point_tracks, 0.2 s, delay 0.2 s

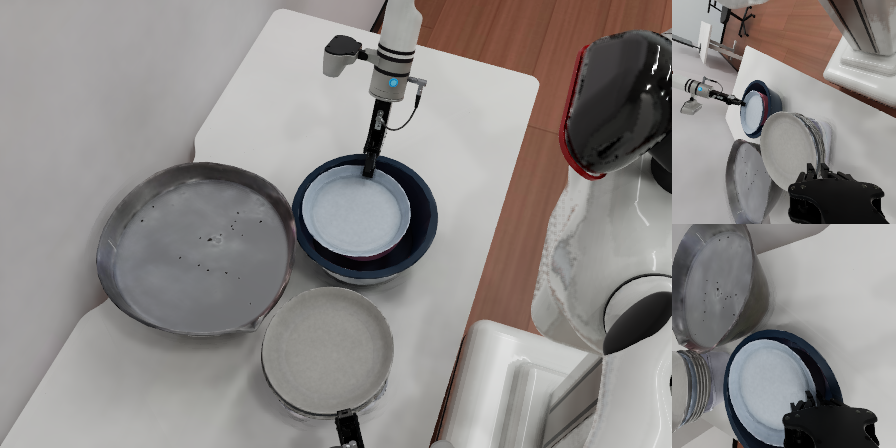R 57 -92 1137, -16 83 54, 21 -50 84, 6. L 13 252 837, -12 -24 96, 20 94 26, 14. Camera 1023, 0 -52 -86
0: (383.3, 105.6, 1.073)
1: (367.9, 173.5, 1.126)
2: (370.4, 166.9, 1.148)
10: (361.2, 482.3, 0.722)
11: (349.2, 434.8, 0.841)
12: (344.1, 411.8, 0.833)

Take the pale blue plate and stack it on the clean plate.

0: (384.9, 99.0, 1.072)
1: (368.9, 168.2, 1.120)
2: (370.6, 163.8, 1.138)
10: (346.7, 463.8, 0.717)
11: (339.7, 424.6, 0.839)
12: (332.2, 392.5, 0.827)
